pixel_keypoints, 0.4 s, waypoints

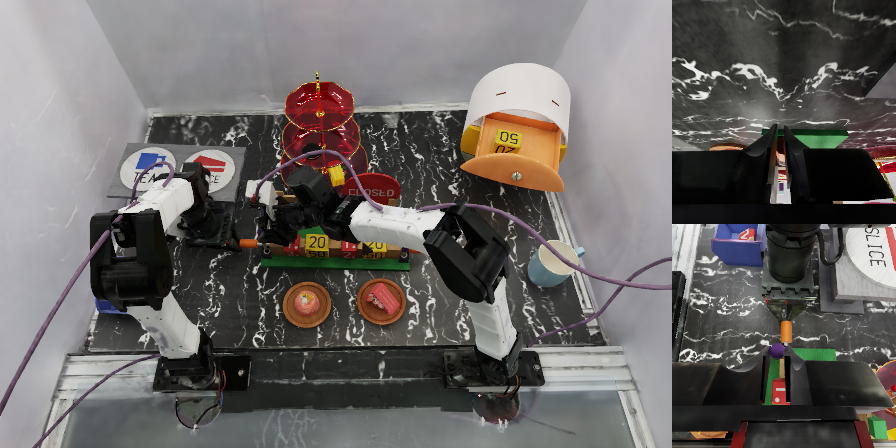R -163 21 939, -89 18 41, 4 -88 48, 17. L -242 54 1026, 12 51 85, 3 -86 51, 5. Camera 940, -2 -51 -86

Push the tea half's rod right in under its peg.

R473500501426520505427508496 L386492486405523487404533492
